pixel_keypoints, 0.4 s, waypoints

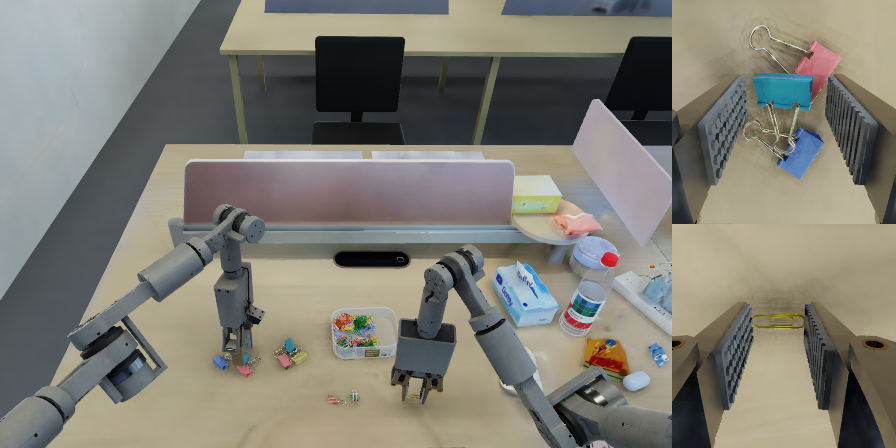R 154 334 952, -1 77 64, 99 10 -10, 27. L -201 273 1033, 0 88 47, -19 46 -87, 42. Camera 918, 1 -76 -65

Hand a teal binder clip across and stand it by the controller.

R577624516559673523575692506 L403629505402712502413680507
